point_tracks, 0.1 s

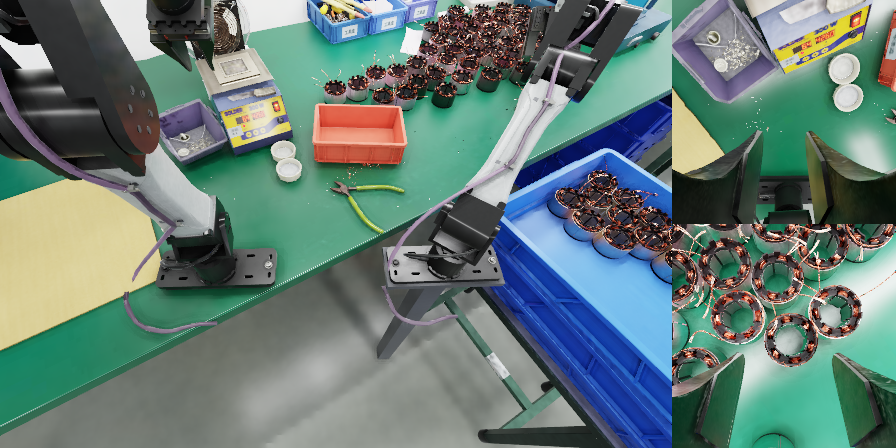R 519 -442 840, 3 -36 93, 100 3 -2, 72. L -224 -269 532, -3 9 100, 100 -2 3, 34. Camera 544, 2 -54 -84
0: (566.4, 45.5, 0.728)
1: (518.8, 52.3, 0.841)
2: (555.0, 53.2, 0.839)
10: (162.3, 3.4, 0.412)
11: (215.8, 59.5, 0.533)
12: (182.1, 59.7, 0.531)

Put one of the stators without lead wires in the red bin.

0: (566.2, 45.7, 0.728)
1: (518.5, 52.4, 0.841)
2: (555.2, 53.3, 0.839)
10: (161.9, 1.8, 0.409)
11: (215.2, 58.0, 0.530)
12: (181.0, 58.1, 0.528)
